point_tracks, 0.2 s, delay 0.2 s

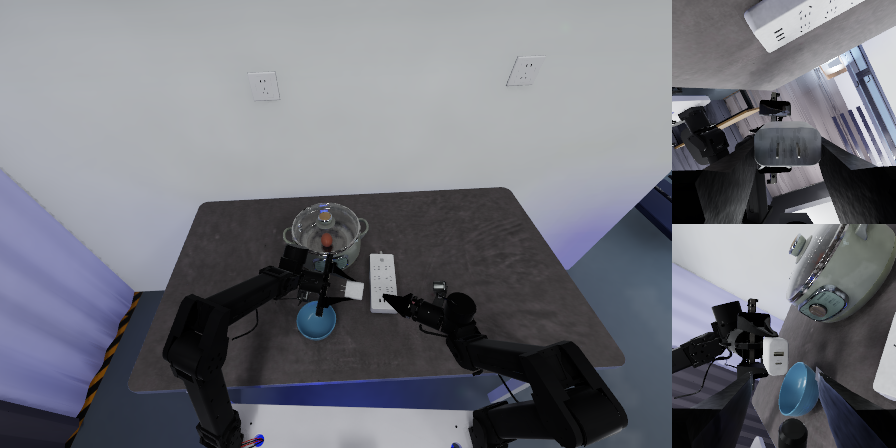R 142 202 774, -86 -28 42, 33 32 89, 57. L 41 183 796, 96 23 17, 18 -94 28, 47. Camera 869, -3 -67 -74
0: (432.4, 316.7, 0.724)
1: (385.7, 297.1, 0.740)
2: (390.3, 299.5, 0.809)
10: (308.9, 281.0, 0.776)
11: (352.6, 277.5, 0.806)
12: (348.7, 301.8, 0.787)

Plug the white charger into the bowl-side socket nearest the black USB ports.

0: (427.5, 313.4, 0.732)
1: (381.5, 295.4, 0.739)
2: (384.3, 298.3, 0.808)
10: (311.4, 282.4, 0.785)
11: (354.4, 283.5, 0.798)
12: (353.7, 291.8, 0.791)
